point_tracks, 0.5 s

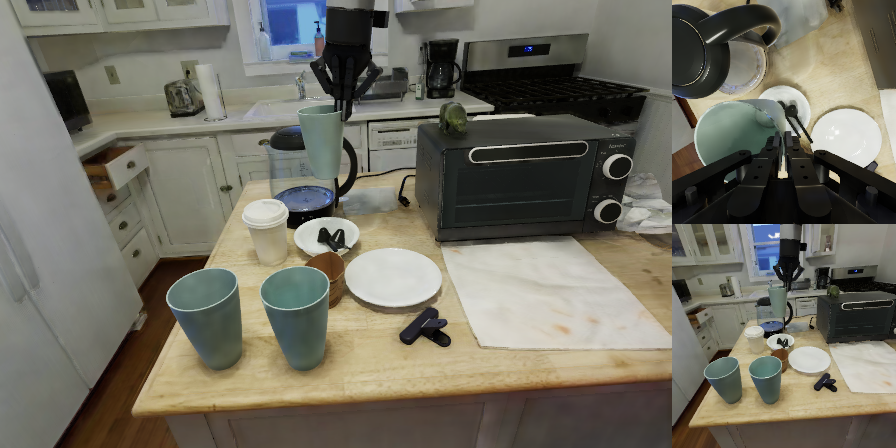R 13 -206 634, -6 85 52, 93 24 -28, 3. Camera 409, -6 -88 -48
0: (348.4, 34.1, 0.571)
1: (337.3, 108.6, 0.637)
2: (349.2, 110.5, 0.631)

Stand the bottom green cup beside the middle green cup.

0: (212.1, 68.0, 0.436)
1: (214.2, 160.4, 0.494)
2: (228.2, 161.6, 0.494)
